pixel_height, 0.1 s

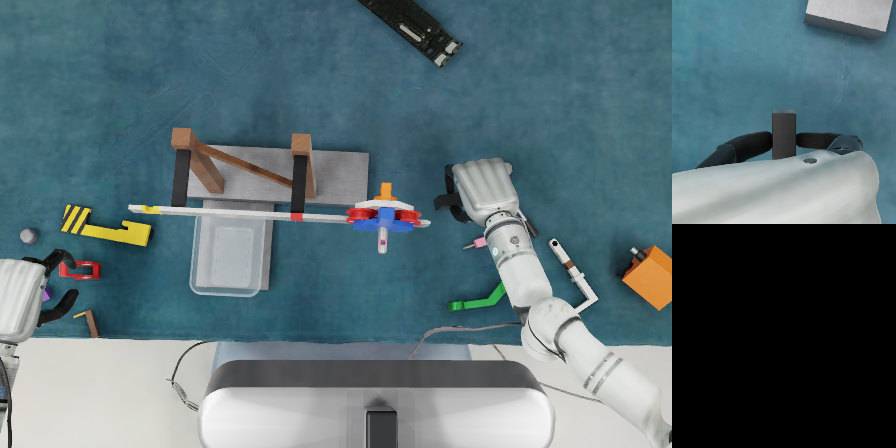R 192 1065 244, -35 93 -5, -17 -1 99, 19, tips 2 105 107, -9 121 136, -14 82 80, -29 82 69, -48 84 66. L -377 949 101, 53 80 28, 2 -34 94, 29, tips -4 96 112, 14 120 137, 14 82 75, 29 81 63, 47 85 58. Camera 1135, 0 98 19, 100 0 0

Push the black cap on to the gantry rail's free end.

R456203109499504530481i500500500m500500500 L072280186500500500506t500501499i500500500
